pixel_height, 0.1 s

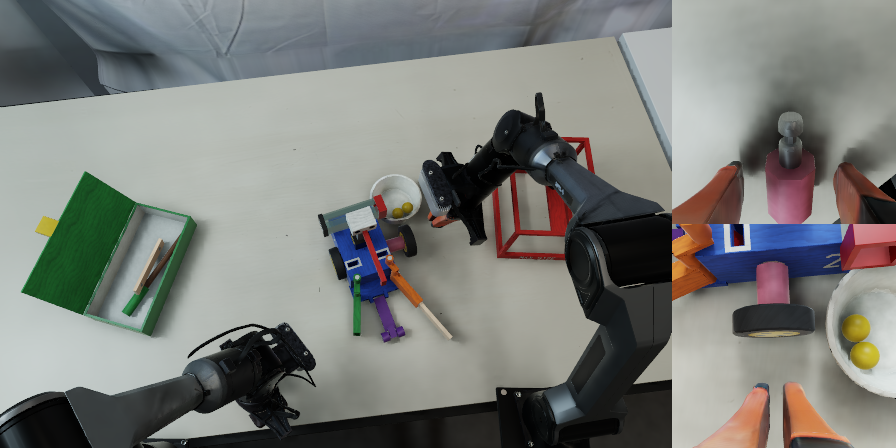R 141 787 337, -41 90 -16, -24 7 97, 0. L -161 851 58, -16 98 -10, 62 3 -78, 43. Camera 867, -3 92 39, 100 4 0

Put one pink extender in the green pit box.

R437219080 L256397016500500500495
